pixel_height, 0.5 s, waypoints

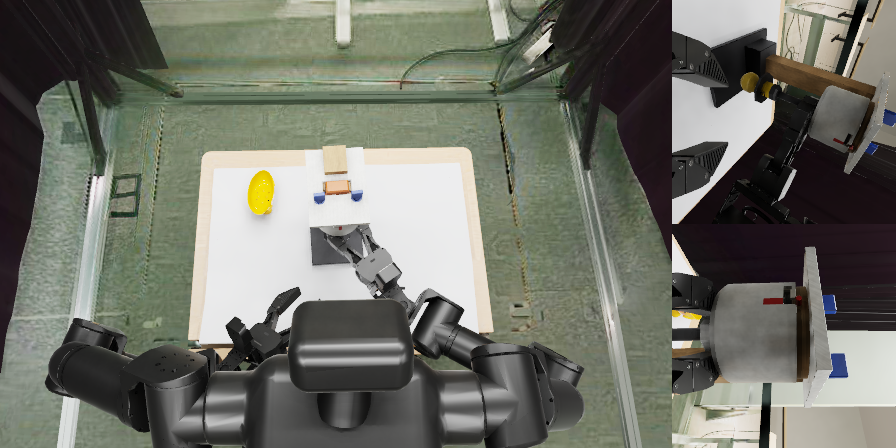R 11 1112 412, -57 -1 82, 82 2 57, 40. L -56 1173 235, 61 25 75, 78 -38 -50, 62. Camera 1334, 1 94 34, 100 -1 0

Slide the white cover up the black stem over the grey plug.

R338216235500500500485 L309298161500500500501
